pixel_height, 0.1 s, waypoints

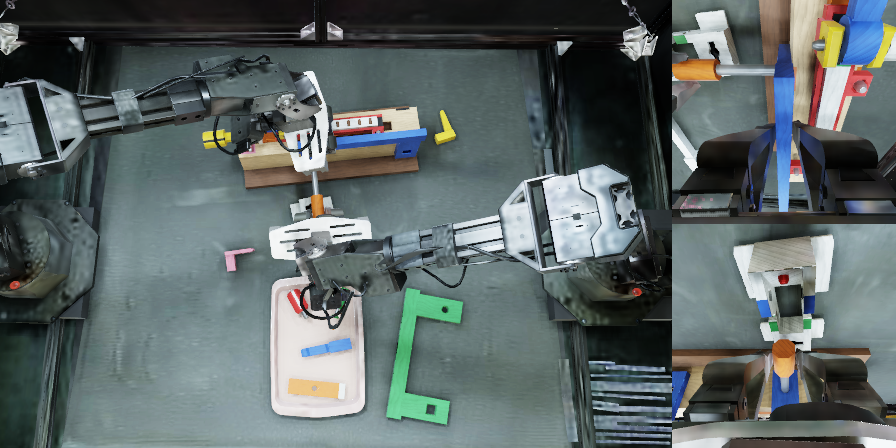R -17 934 256, -5 84 54, -100 0 -10, 19. L 1 882 359, 25 97 3, -12 0 99, 12. Camera 993, 1 97 25, 100 -1 0

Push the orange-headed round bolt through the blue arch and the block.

R320206060500499499481 L330144111500500500488
